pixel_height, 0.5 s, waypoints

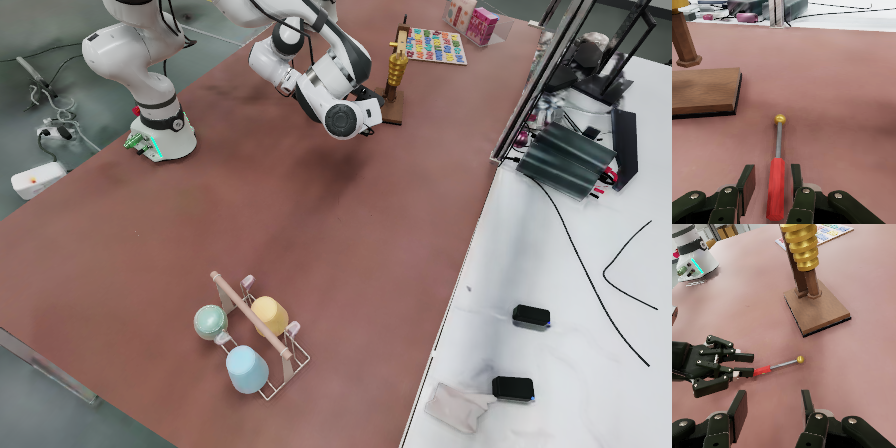R 94 694 913, 16 57 81, 89 27 -36, 49. L 55 825 1100, 84 50 -23, -26 0 -97, 36. Camera 859, 6 80 59, 100 -7 0

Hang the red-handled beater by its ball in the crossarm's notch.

R335116133464538561501 L352057198495531489499
